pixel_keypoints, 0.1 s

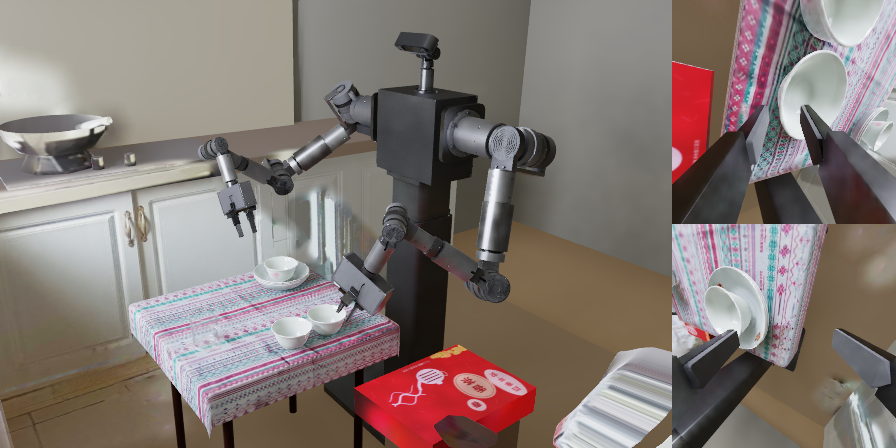R -297 24 2107, 30 95 3, -62 17 77, 79. L 23 237 1686, -39 73 56, -71 -63 33, 26. Camera 878, 0 -94 -34

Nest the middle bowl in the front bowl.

R401461500420507498404515501 L526592504501626504515647503
